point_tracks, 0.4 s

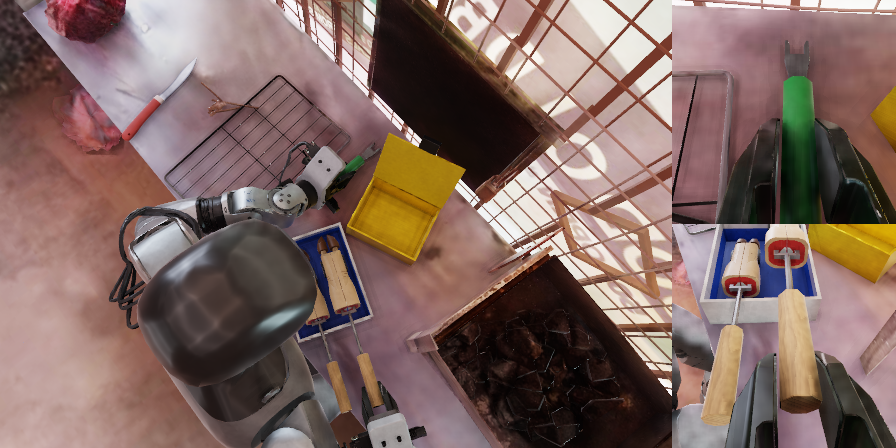R 56 250 726, -25 -70 67, 96 -28 8, 18. L 21 -100 908, 66 -43 61, 66 73 -20, 18. Camera 867, 0 -25 -97
0: (401.2, 475.7, 0.645)
1: (361.4, 395.5, 0.724)
2: (385.6, 387.8, 0.727)
10: (301.8, 196.1, 0.835)
11: (354.0, 177.6, 0.904)
12: (340.5, 163.3, 0.912)

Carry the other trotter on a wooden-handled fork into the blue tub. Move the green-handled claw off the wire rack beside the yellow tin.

0: (400.5, 472.6, 0.647)
1: (365.5, 391.9, 0.727)
2: (378.1, 387.6, 0.729)
10: (301.8, 196.1, 0.835)
11: (350.9, 174.2, 0.906)
12: (343.8, 166.7, 0.910)
